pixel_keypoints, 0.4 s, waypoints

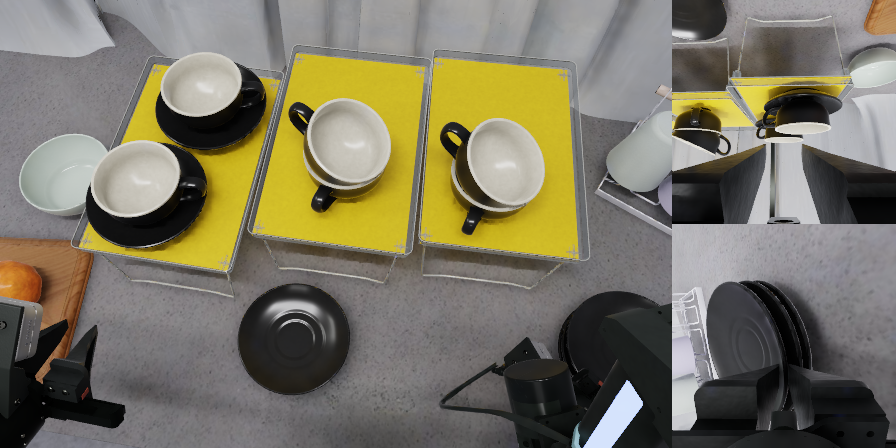R 323 206 674, 60 -14 79, -50 71 50, 8. L -243 104 500, 16 -48 86, -98 -16 9, 28. Camera 752, -2 -43 -90

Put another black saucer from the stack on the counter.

R727817487765736481752749477 L150826501
